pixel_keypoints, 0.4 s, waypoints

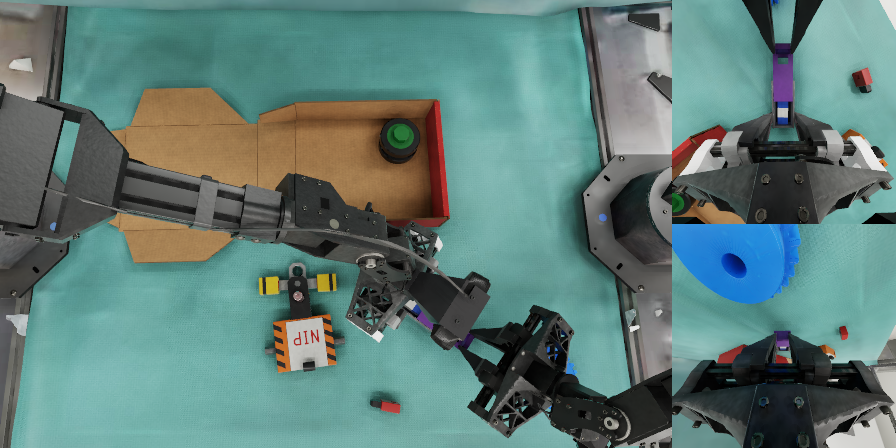R 187 163 617, -42 -10 90, -60 77 -19, 20. L 98 104 651, 31 43 85, -58 79 -19, 36. Camera 680, 2 -21 -98

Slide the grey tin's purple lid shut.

R689709507624647504612672507 L551566500560629502577591498
